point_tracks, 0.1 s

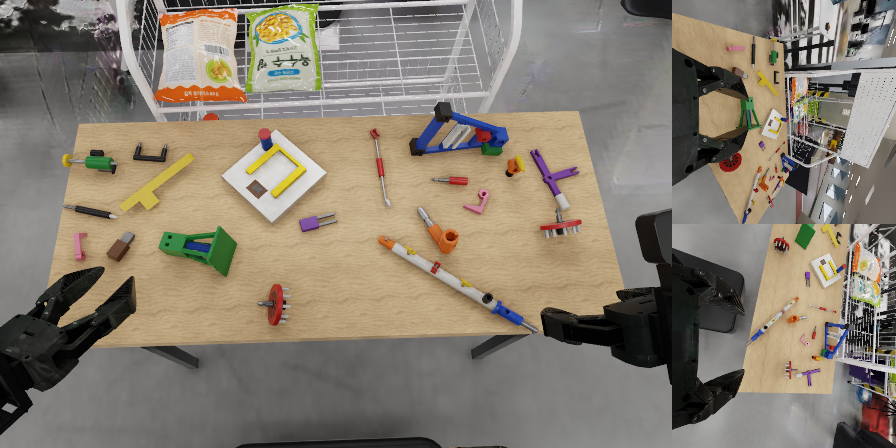R 318 102 664, -10 -3 99, 97 -21 9, 94. L -308 74 702, 38 -55 74, 93 22 -31, 51. Camera 846, 0 -38 -92
0: (640.2, 322.4, 0.544)
1: (536.1, 311.2, 0.659)
2: (616.9, 292.2, 0.669)
10: (46.3, 339.2, 0.613)
11: (135.9, 283.5, 0.691)
12: (95.9, 270.8, 0.713)

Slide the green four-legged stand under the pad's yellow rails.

0: (640.2, 322.4, 0.544)
1: (536.1, 311.3, 0.659)
2: (616.8, 292.3, 0.669)
10: (49.8, 333.1, 0.636)
11: (139.4, 281.6, 0.707)
12: (102.7, 263.8, 0.728)
